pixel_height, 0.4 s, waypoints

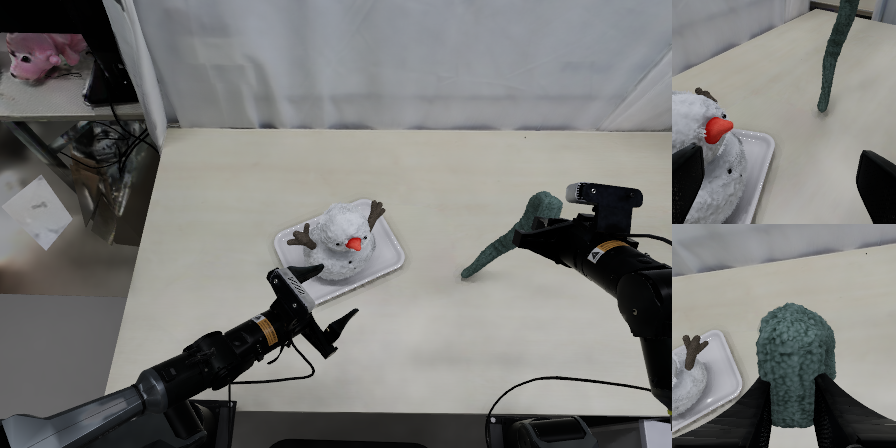R 312 587 308, -8 69 72, 99 14 -3, 21. L -6 721 251, 72 37 58, 61 6 -79, 88. Camera 958, 0 88 47, 100 0 0

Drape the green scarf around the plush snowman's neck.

R544230425516475495479 L372297216496512500497
